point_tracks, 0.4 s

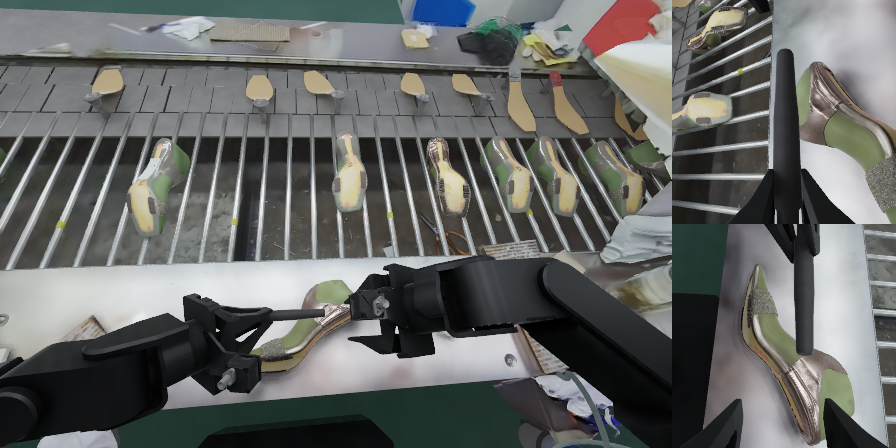R 26 128 402, -73 33 60, -9 -91 39, 44. L -100 129 409, 64 -10 76, 3 99 11, 13. Camera 598, 7 -47 -88
0: (438.3, 304.2, 0.330)
1: (358.1, 344.7, 0.390)
2: (352.7, 295.4, 0.415)
10: (169.9, 355.5, 0.318)
11: (263.8, 329.4, 0.411)
12: (262.6, 306.0, 0.408)

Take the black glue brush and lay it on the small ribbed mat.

0: (479.0, 292.4, 0.314)
1: (388.1, 334.9, 0.375)
2: (381.3, 283.1, 0.400)
10: (64.2, 371.5, 0.312)
11: (180.9, 331.9, 0.409)
12: (177.3, 317.7, 0.409)
